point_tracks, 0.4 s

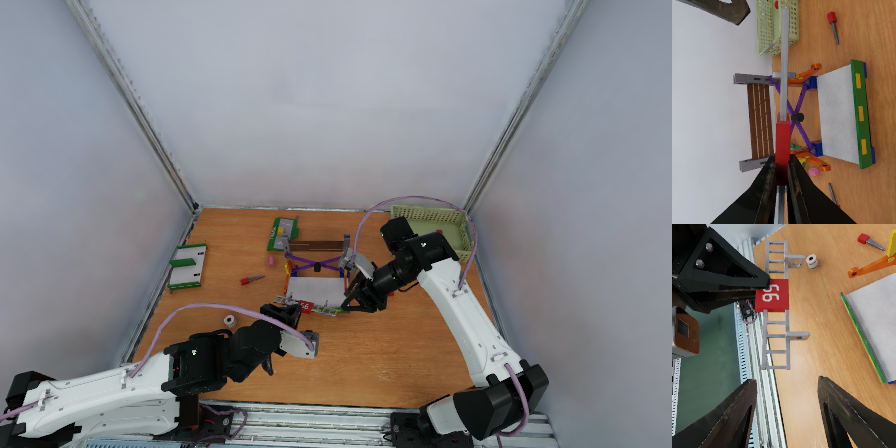R 27 174 636, -75 52 41, 23 -38 90, 42. L -91 197 646, 46 -28 84, -11 92 37, 8. Camera 895, 0 -63 -77
0: (391.3, 277.0, 0.586)
1: (345.1, 309.1, 0.609)
2: (350.4, 292.2, 0.664)
10: (261.2, 342.3, 0.545)
11: (296.3, 313.8, 0.651)
12: (297.0, 304.2, 0.641)

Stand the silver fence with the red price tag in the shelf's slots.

0: (391.9, 278.0, 0.585)
1: (345.4, 311.4, 0.602)
2: (350.2, 294.5, 0.659)
10: (261.1, 342.3, 0.545)
11: (296.4, 312.5, 0.649)
12: (296.9, 305.5, 0.642)
